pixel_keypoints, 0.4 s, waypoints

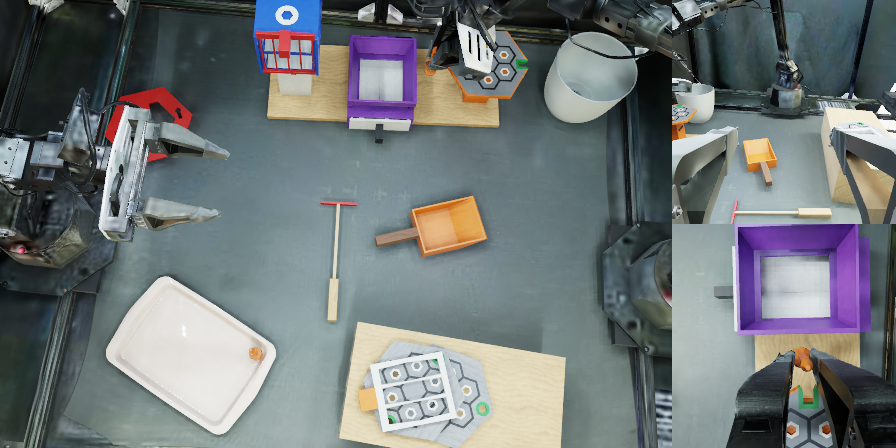R 149 -251 924, -49 25 83, 3 -95 30, 8. L -138 -48 687, 100 9 2, -8 93 -36, 65. Camera 916, 1 -30 -96

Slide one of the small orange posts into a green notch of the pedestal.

R657184487599254490599237487 L275423500374489500385388500
